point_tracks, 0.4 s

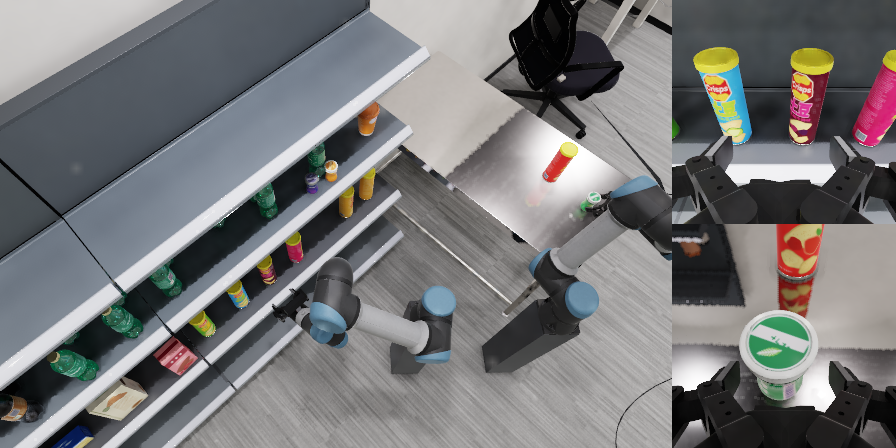R 1094 -90 2041, -50 -13 86, 71 -64 31, 78. L -216 300 1938, -60 -33 73, 72 -61 31, 85. Camera 2080, 0 -46 -89
0: (621.3, 205.4, 1.938)
1: (586.6, 210.0, 2.026)
2: (599.1, 195.7, 2.056)
10: (298.6, 312.0, 1.850)
11: (292.4, 289.7, 1.955)
12: (272.7, 306.9, 1.922)

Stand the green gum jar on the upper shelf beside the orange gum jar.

0: (619.8, 205.1, 1.940)
1: (589.0, 205.6, 2.036)
2: (593.8, 199.8, 2.049)
10: (298.5, 312.0, 1.850)
11: (292.4, 289.7, 1.955)
12: (272.6, 306.8, 1.922)
